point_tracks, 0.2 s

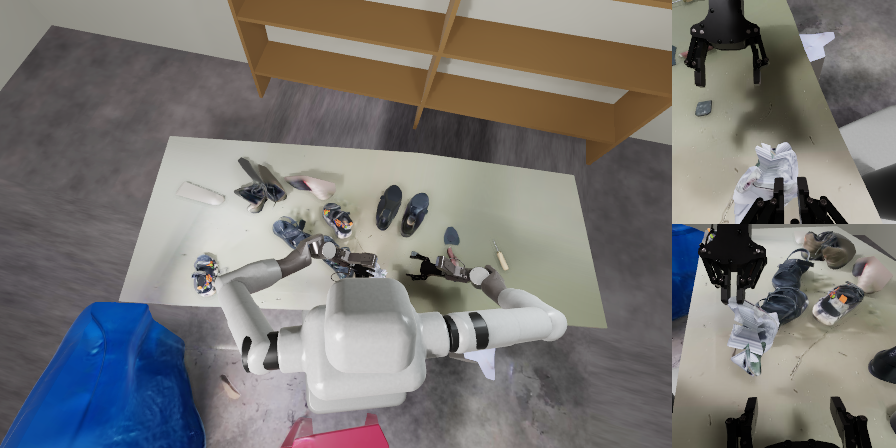R 305 171 1313, -87 -9 49, 28 -91 32, 69. L 141 194 1278, 72 43 55, -28 90 -33, 12. Camera 1435, -2 -35 -94
0: (441.5, 271.1, 1.254)
1: (408.9, 276.7, 1.298)
2: (413.4, 256.0, 1.327)
10: (350.6, 262.1, 1.212)
11: (370.8, 277.0, 1.272)
12: (372.8, 269.3, 1.283)

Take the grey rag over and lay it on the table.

0: (439.3, 277.7, 1.259)
1: (406.2, 282.3, 1.293)
2: (411.0, 261.3, 1.323)
10: (350.7, 262.1, 1.212)
11: (371.2, 275.5, 1.274)
12: (372.4, 270.7, 1.281)
